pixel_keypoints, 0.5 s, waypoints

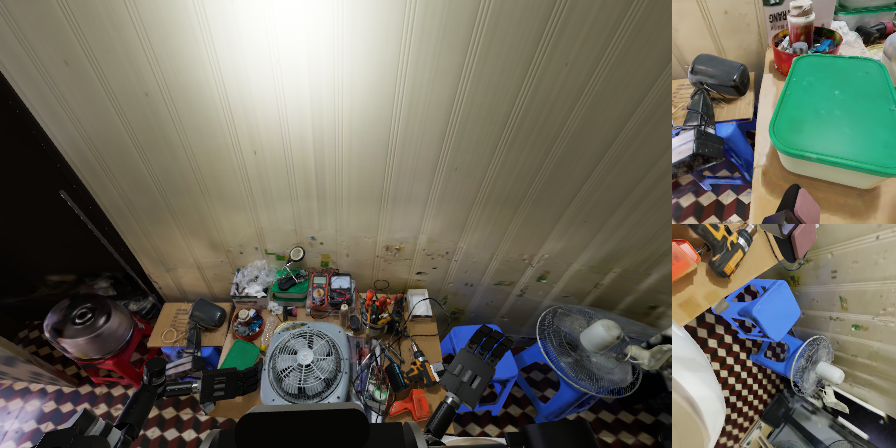R 425 466 1099, -5 -42 90, 100 -3 4, 117, tips -37 85 167, 68 210 227, 65 238 202, 64 257 170. L -455 665 1398, 21 82 54, -56 55 -62, 117, tips -33 -93 162, 52 -217 211, 44 -243 186, 43 -260 153. Camera 1521, -1 -69 -73

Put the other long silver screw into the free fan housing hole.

Rt499500500i500500500m499500500r500500500 L382711495378755499403720491t501500500i499499501m501500500r499500500
